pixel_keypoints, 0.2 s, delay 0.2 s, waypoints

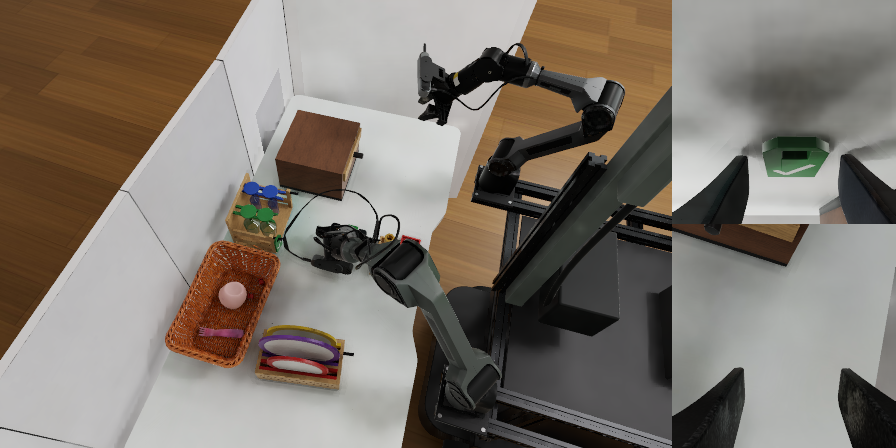R 233 -309 1199, -48 28 83, 5 -94 34, 48. L 40 27 1259, 18 -13 97, -96 -24 15, 48. Camera 1107, 0 -52 -85

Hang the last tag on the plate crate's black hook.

R617294500586347499586311501 L507524503500509503527519502
